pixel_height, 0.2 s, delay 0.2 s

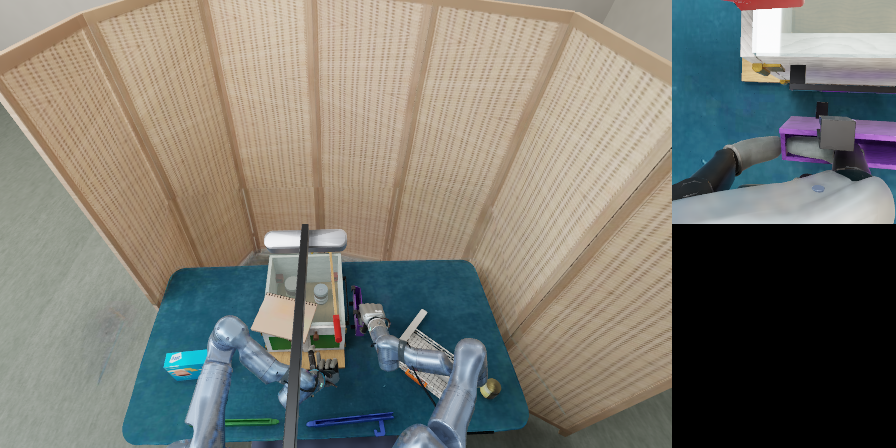R 98 1136 565, -25 96 -15, -8 13 99, 2, tips 8 107 102, -1 112 137, -13 85 74, -31 81 76, -47 82 64. L -58 1082 456, -23 15 96, 31 95 -7, 41, tips -13 88 120, 1 123 148, 13 71 73, 29 75 69, 47 77 66. Camera 1283, 1 73 69, 100 -1 0

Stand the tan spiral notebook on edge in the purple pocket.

R361328147500500500498i500500500 L315344206503496523499
